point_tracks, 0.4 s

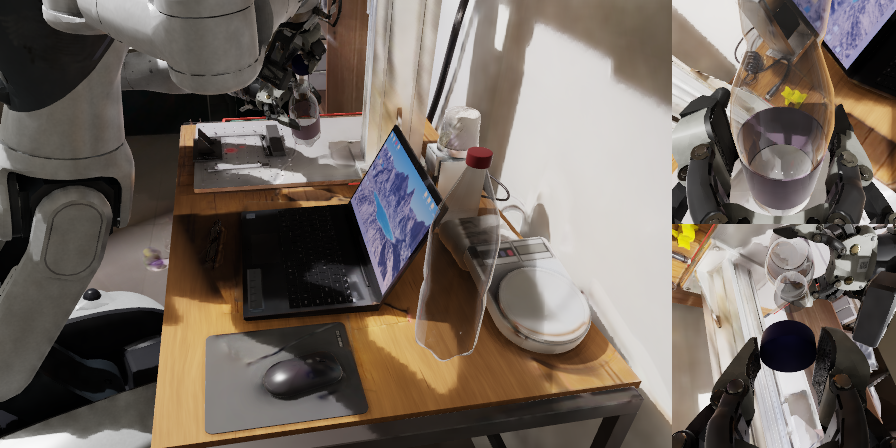R -65 -307 1061, 0 38 92, -83 -52 22, 43. L -61 -240 1199, 86 46 -22, -51 79 -34, 70. Camera 624, 3 -84 -54
0: (297.9, 17.9, 0.951)
1: (315.6, 71.0, 1.055)
2: (288.9, 56.1, 1.068)
10: (261.5, 90.3, 1.225)
11: (296.5, 128.3, 1.184)
12: (318.5, 98.2, 1.215)

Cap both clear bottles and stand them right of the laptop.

0: (297.8, 17.9, 0.951)
1: (306.4, 65.9, 1.059)
2: (297.9, 61.2, 1.064)
10: (265.8, 89.0, 1.227)
11: (306.7, 119.8, 1.195)
12: (318.3, 102.8, 1.211)
